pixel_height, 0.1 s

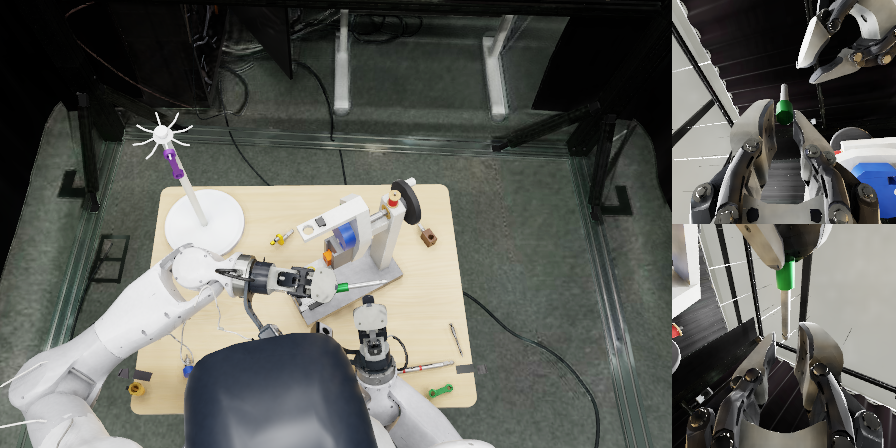R 79 885 286, -14 -84 53, 1 -53 -85, 17. L 16 859 303, 98 -8 -17, 12 97 22, 14. Camera 1255, 2 90 44, 100 -2 0

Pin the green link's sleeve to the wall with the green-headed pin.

R369305365500500500501 L334288396500500500486
